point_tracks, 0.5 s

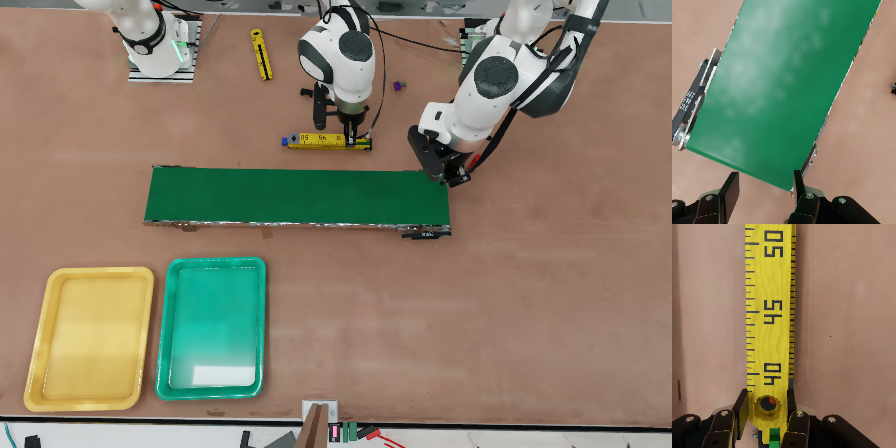R 37 -240 1126, -2 32 95, 1 -95 32, 34. L 250 -123 965, -2 32 95, -40 -87 28, 49. Camera 1036, 1 -32 -95
0: (351.5, 113.4, 1.012)
1: (349.1, 147.0, 1.117)
2: (349.0, 130.0, 1.134)
10: (454.7, 148.0, 0.851)
11: (433.1, 160.8, 0.975)
12: (446.8, 184.9, 0.955)

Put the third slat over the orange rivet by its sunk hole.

0: (349.6, 111.7, 1.011)
1: (347.6, 139.7, 1.122)
2: (347.5, 133.3, 1.128)
10: (454.6, 147.9, 0.851)
11: (433.0, 160.7, 0.975)
12: (446.8, 184.8, 0.955)
